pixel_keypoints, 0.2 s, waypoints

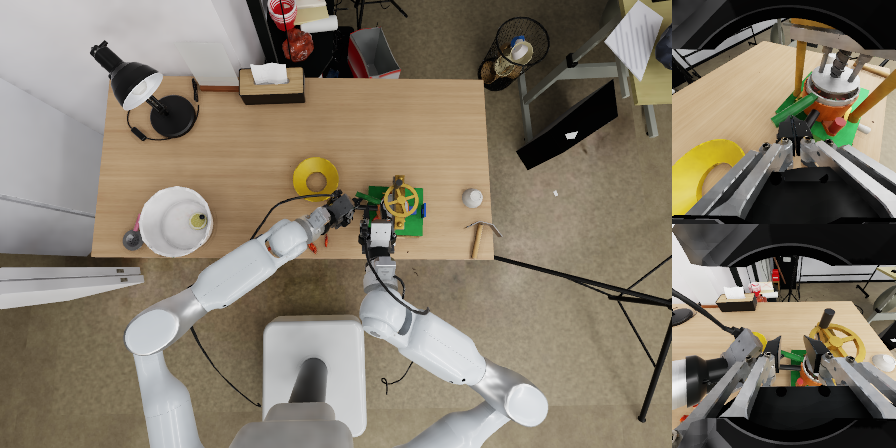R 101 -46 864, 0 -80 60, 100 0 1, 33. L 77 -74 1013, 67 -39 63, 58 81 -11, 3. Camera 1127, 0 -13 -99

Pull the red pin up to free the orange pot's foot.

R535536509521481510544481510 L499478505530467503519447506
